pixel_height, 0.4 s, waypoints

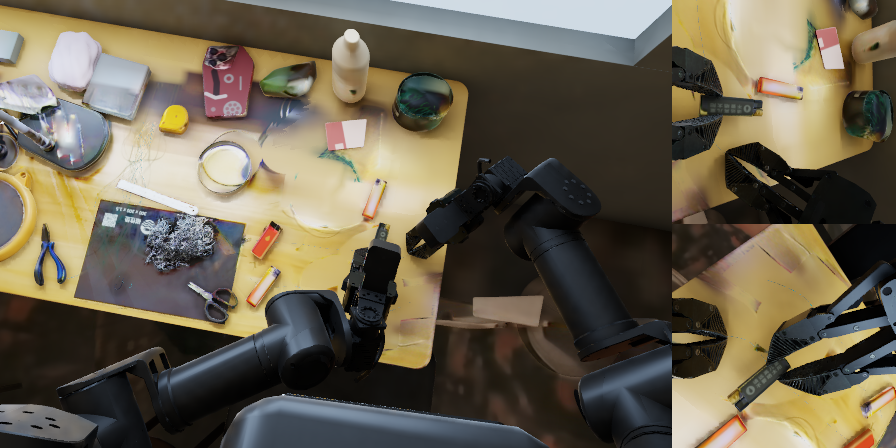R 151 910 129, -39 88 -29, -59 0 80, 0. L 77 886 115, 17 78 60, 96 0 -27, 21. Camera 928, 0 98 19, 100 0 0

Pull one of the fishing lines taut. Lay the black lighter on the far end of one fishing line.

R415247017500500500499 L387265040499500500479
